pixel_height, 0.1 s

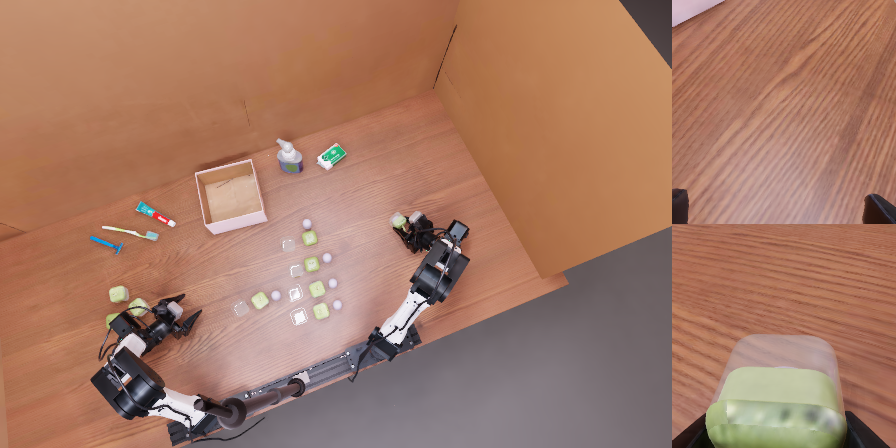R 214 1404 435, -69 39 61, 67 3 74, 46. L -442 1378 172, 60 41 69, 76 0 -65, 69. Camera 1429, 0 95 30, 100 0 0

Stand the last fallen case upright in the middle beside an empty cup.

R404222041503500499496 L190306051500500500501
